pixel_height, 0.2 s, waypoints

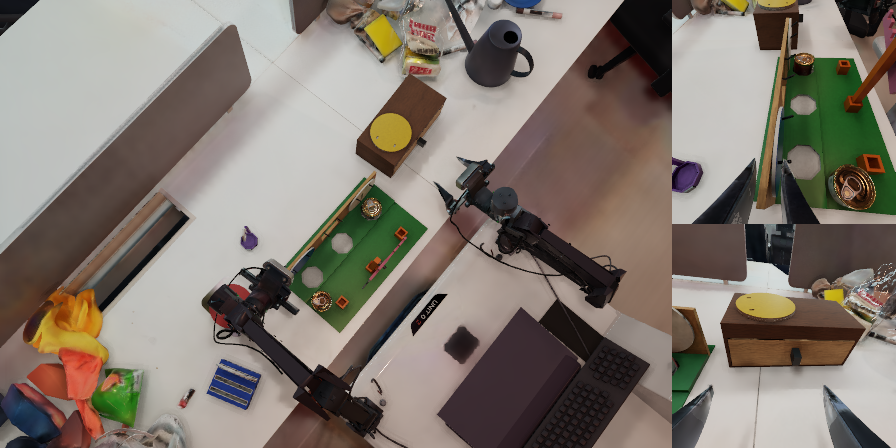R 300 1380 481, -69 24 69, 68 -12 72, 88. L -122 1358 211, 49 53 69, 80 3 -60, 19. Camera 1498, 0 97 24, 100 0 0

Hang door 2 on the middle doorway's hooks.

R449173118 L290270142501506495501
